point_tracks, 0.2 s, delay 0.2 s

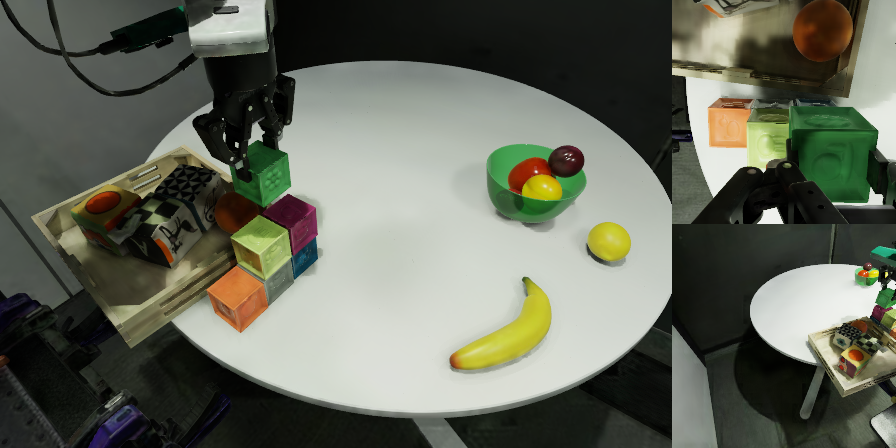R -99 -77 535, 1 71 70, 60 -57 57, 49. Camera 492, -3 -73 -69
0: (242.5, 72.5, 0.451)
1: (238.4, 177.3, 0.515)
2: (276.5, 150.9, 0.554)

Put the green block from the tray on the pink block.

0: (267.9, 84.5, 0.457)
1: (272.9, 179.1, 0.532)
2: (288.4, 168.1, 0.548)
